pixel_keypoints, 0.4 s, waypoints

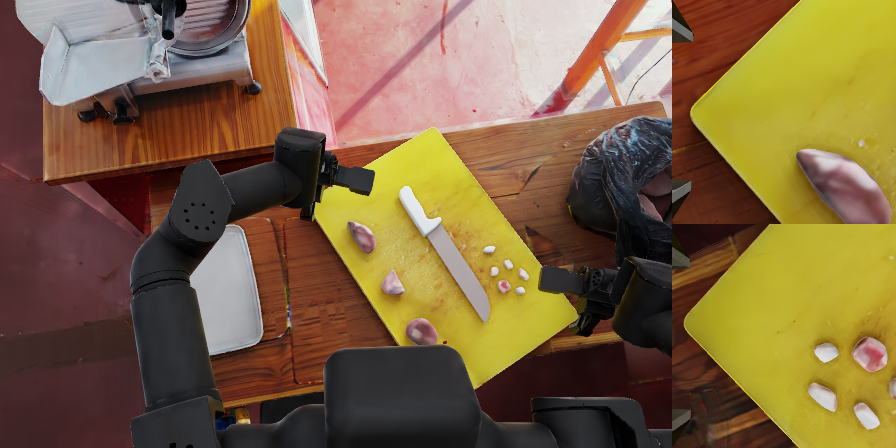R 503 168 1188, 1 30 95, 22 -93 29, 96. L -49 -61 1262, 1 29 96, -20 94 -28, 95. Camera 1238, 0 -31 -95

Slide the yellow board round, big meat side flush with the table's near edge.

R767612498739667498743590497 L473423505470492503482418505
